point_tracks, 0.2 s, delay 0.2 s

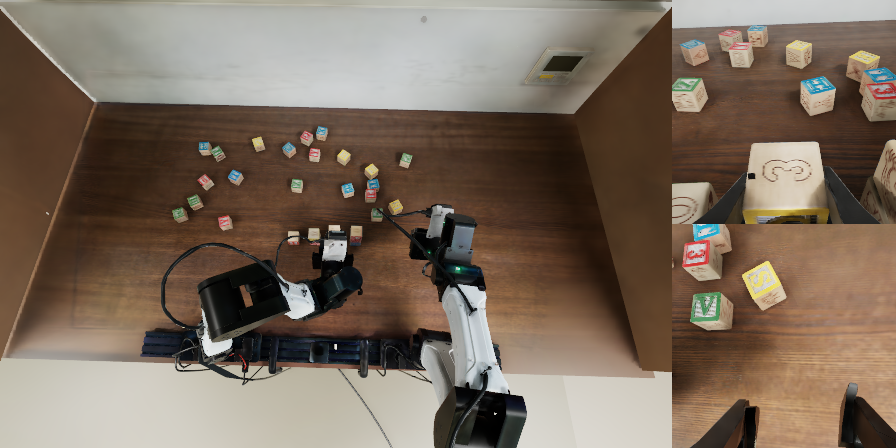R 217 25 862, -12 -32 94, 99 7 15, 43. L -5 28 906, 2 -82 58, 100 2 0, 30. Camera 933, 0 -36 -93
0: (441.5, 253.2, 0.749)
1: (410.0, 233.1, 0.857)
2: (433.7, 234.9, 0.867)
10: (333.2, 275.2, 0.837)
11: (343.6, 234.6, 0.906)
12: (324.9, 234.2, 0.906)

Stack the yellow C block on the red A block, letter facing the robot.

0: (441.4, 253.2, 0.750)
1: (409.7, 233.2, 0.857)
2: (433.7, 234.9, 0.867)
10: (333.5, 274.9, 0.839)
11: (341.9, 234.4, 0.909)
12: (327.4, 234.0, 0.909)
